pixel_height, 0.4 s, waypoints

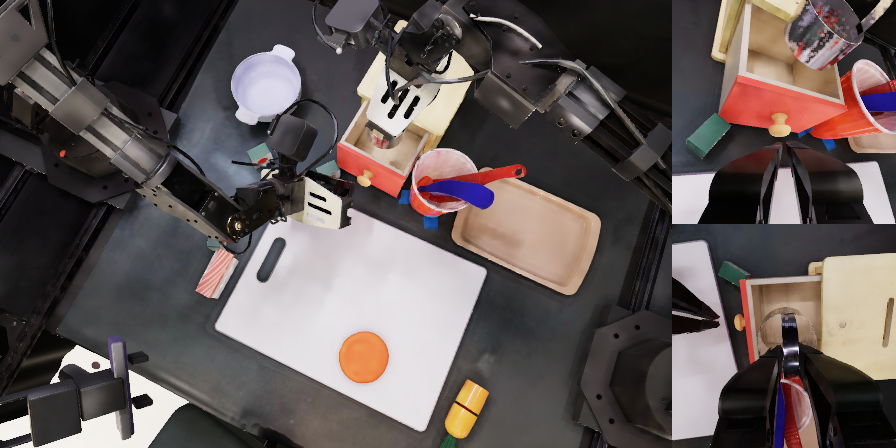R 73 535 283, -19 98 11, 51 0 86, 11. L 18 632 208, 67 59 44, 74 -50 -45, 2. Camera 717, 0 97 23, 100 0 0

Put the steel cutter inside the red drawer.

R392109181501500502489 L349186086501500501501
